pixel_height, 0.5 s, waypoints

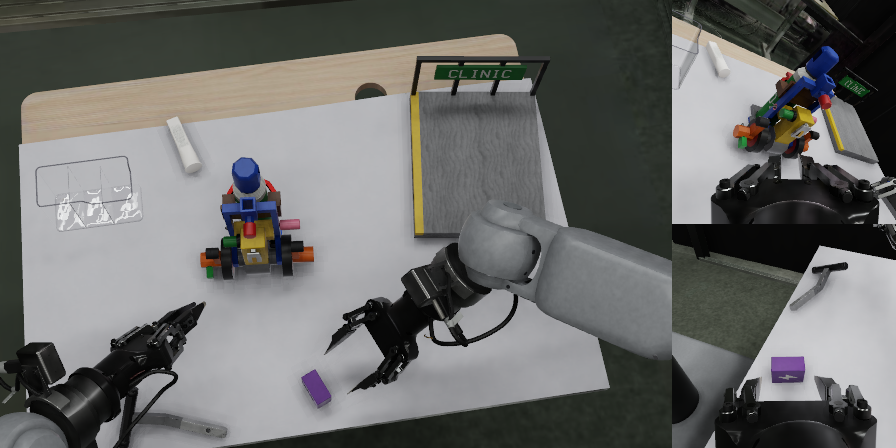R 7 1215 245, -62 69 -37, -52 -1 86, 59. L -180 1136 309, 52 50 69, 78 -61 -14, 17. Camera 1270, 0 94 35, 100 0 0

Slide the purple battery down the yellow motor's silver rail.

R342369050500501499501 L195309134500500500499
